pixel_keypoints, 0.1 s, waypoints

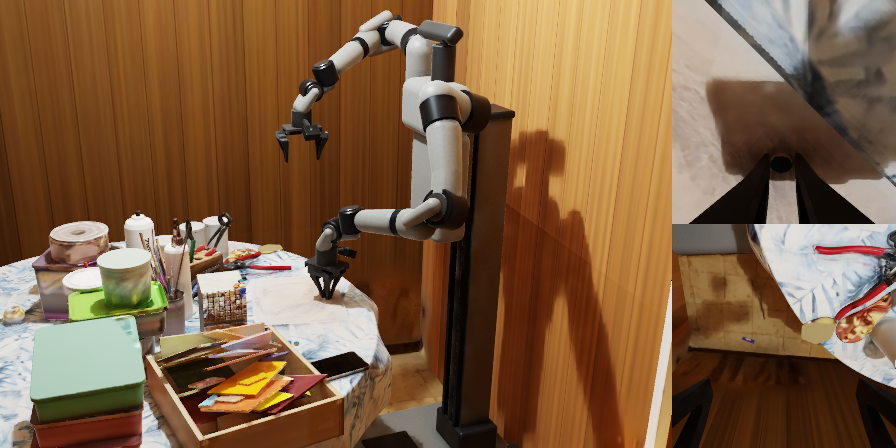R -95 -189 2197, 0 94 35, -94 11 -31, 89. L -24 184 2040, -1 94 34, 81 21 -55, 16. Camera 889, 0 -94 -34

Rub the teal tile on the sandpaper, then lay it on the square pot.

R466338500485398500448403500 L490538498493603500486599497
